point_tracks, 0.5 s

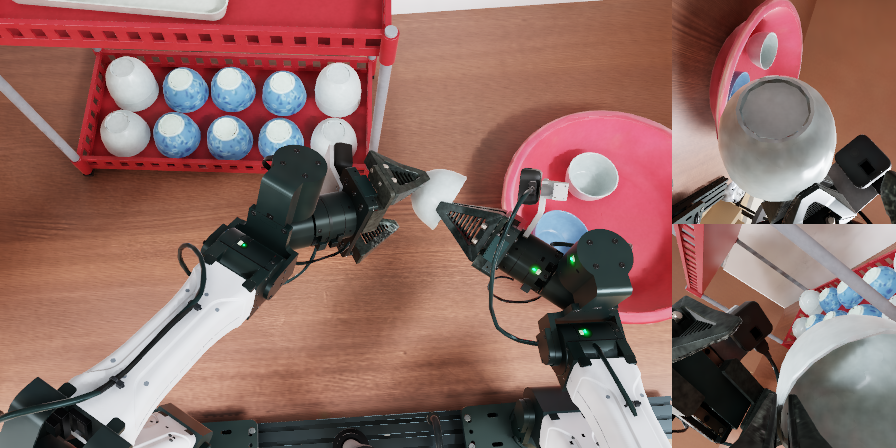R 142 -17 701, -80 -54 27, 39 -13 91, 5. L 85 -28 712, 86 -19 47, 28 -60 -75, 96. Camera 899, 0 -33 -95
0: (533.4, 263.0, 0.668)
1: (446.2, 211.2, 0.690)
2: (450.3, 209.2, 0.712)
10: (320.5, 219.3, 0.655)
11: (420.3, 172.0, 0.668)
12: (386.4, 228.8, 0.755)

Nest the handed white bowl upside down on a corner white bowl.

0: (532.9, 263.5, 0.669)
1: (446.1, 211.7, 0.693)
2: (449.6, 210.1, 0.711)
10: (331.1, 214.6, 0.671)
11: (429.0, 168.7, 0.683)
12: (395.6, 226.1, 0.770)
